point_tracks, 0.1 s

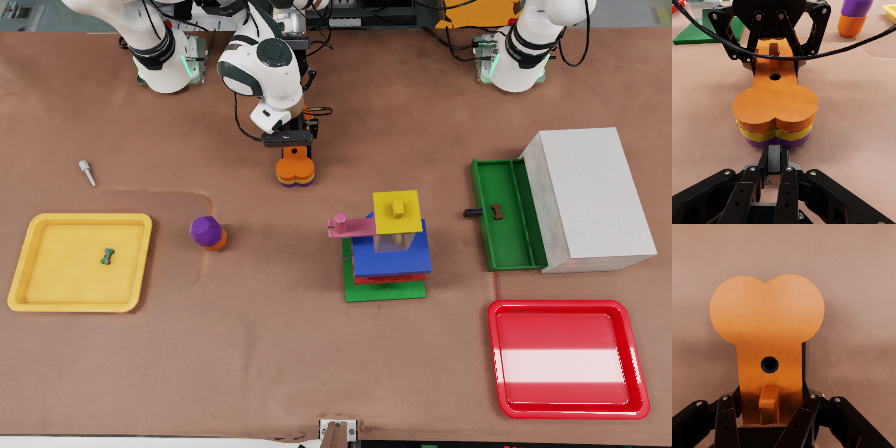R -115 -225 1149, 1 34 94, -100 5 0, 61. L -120 -360 1207, 2 93 36, -100 0 3, 17. Camera 1039, -2 -35 -93
0: (289.8, 118.4, 1.036)
1: (309.5, 142.8, 1.149)
2: (280.5, 144.3, 1.149)
10: (293.1, 57.5, 1.164)
11: (289.0, 101.7, 1.208)
12: (301.6, 101.5, 1.206)

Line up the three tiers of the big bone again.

0: (287.8, 117.1, 1.034)
1: (300.9, 142.2, 1.147)
2: (285.9, 143.1, 1.147)
10: (293.1, 57.4, 1.164)
11: (291.8, 101.5, 1.207)
12: (298.7, 101.4, 1.207)
